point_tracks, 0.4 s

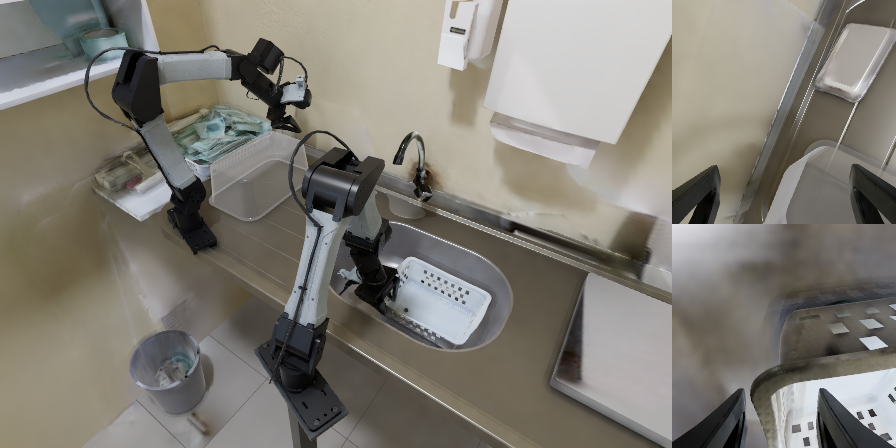R 128 203 1019, 36 76 54, 62 -63 47, 42. L -105 -305 1156, 61 36 71, -13 92 -36, 80. Camera 733, 1 -76 -64
0: (371.5, 271.4, 0.954)
1: (379.5, 313.5, 1.004)
2: (393.4, 295.5, 1.033)
10: (268.9, 92.7, 1.071)
11: (296.4, 132.1, 1.138)
12: (302.1, 103.1, 1.174)

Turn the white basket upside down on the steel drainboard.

0: (371.7, 274.9, 0.955)
1: (381.7, 314.7, 1.009)
2: (392.0, 300.7, 1.032)
10: (253.5, 83.4, 1.073)
11: (282.3, 125.2, 1.115)
12: (290.4, 100.9, 1.168)
